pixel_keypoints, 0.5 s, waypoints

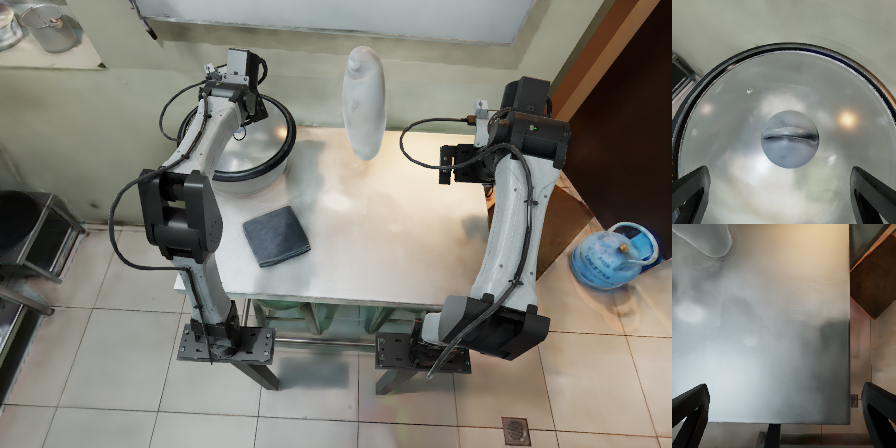R 253 -98 714, -1 3 100, 100 5 1, 98. L -248 -259 892, -36 -16 92, 87 -42 27, 90. Camera 877, 2 -49 -87

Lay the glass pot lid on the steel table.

L404335590417333578379354583
